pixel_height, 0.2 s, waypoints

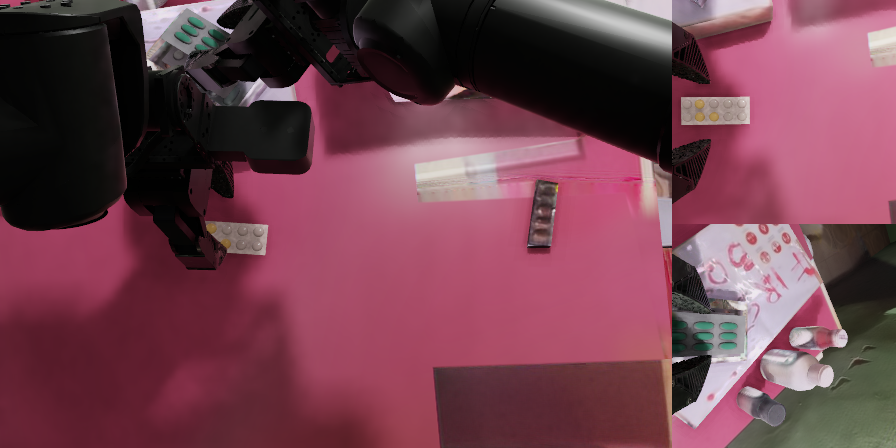R -121 755 439, -55 75 36, 55 0 83, 40. L -112 806 273, 17 99 -2, -7 -1 -100, 53. Camera 856, 0 95 32, 100 0 0

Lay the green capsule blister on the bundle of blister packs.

R210046092499500501494 L221222050500500500499
